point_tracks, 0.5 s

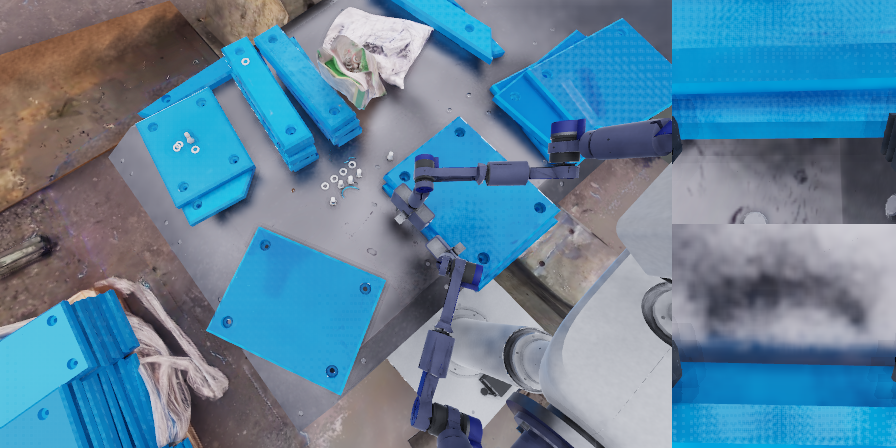R 250 -26 1198, 2 27 96, -64 -74 22, 75. L 381 102 1123, 37 -2 93, 62 75 -23, 73. Camera 1196, -1 -24 -97
0: (412.6, 206.0, 1.083)
1: (415.2, 226.6, 1.188)
2: (397.0, 207.1, 1.209)
10: (447.8, 258.6, 1.011)
11: (459.5, 265.3, 1.113)
12: (440.2, 243.8, 1.134)

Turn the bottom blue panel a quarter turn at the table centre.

0: (407.6, 207.1, 1.020)
1: (410.7, 228.9, 1.125)
2: (391.5, 208.2, 1.146)
10: (428.9, 280.1, 0.953)
11: (440.4, 283.8, 1.057)
12: (421.7, 264.2, 1.075)
